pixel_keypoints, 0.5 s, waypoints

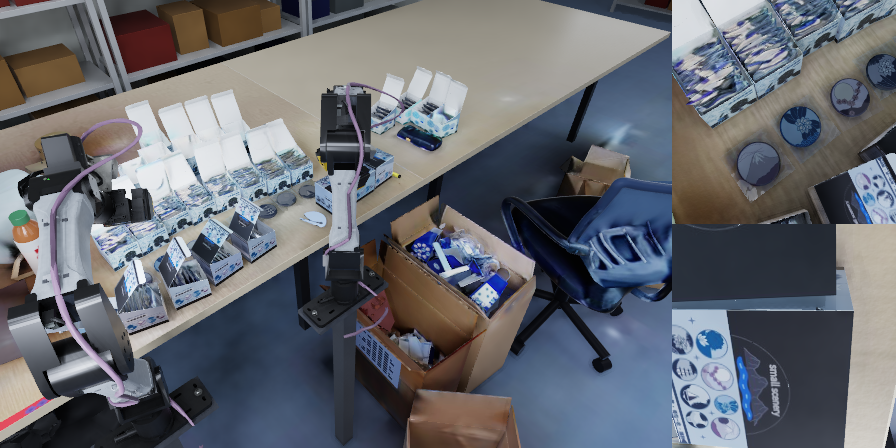R 11 -125 1232, -11 67 73, 67 59 -45, 94. L -425 -22 893, -10 8 99, 98 -16 11, 93. Camera 836, -1 -75 -66

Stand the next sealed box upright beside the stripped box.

R506388530485421529515458529 L256472500313476500250491500
